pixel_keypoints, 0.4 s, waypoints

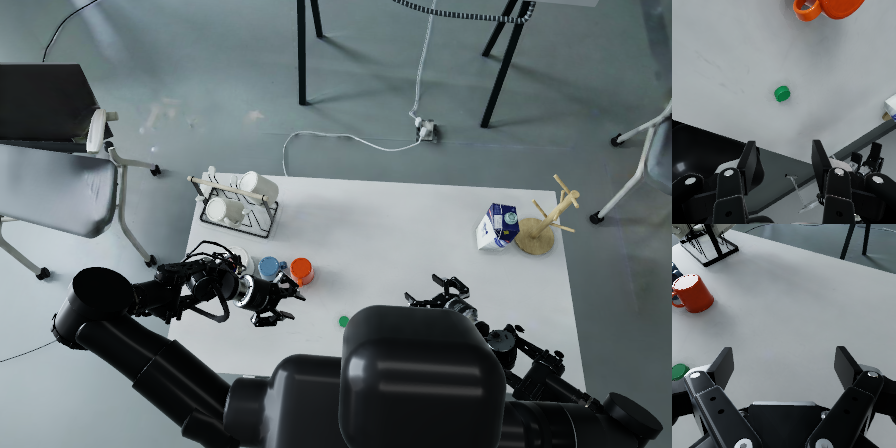R 210 156 1124, -52 -40 76, 83 -47 32, 87. L -98 200 1078, 65 35 67, 51 -86 -5, 50. Camera 1222, -1 -42 -91

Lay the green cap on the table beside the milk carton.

R572643500525646502553597509 L399599485449598475438632477
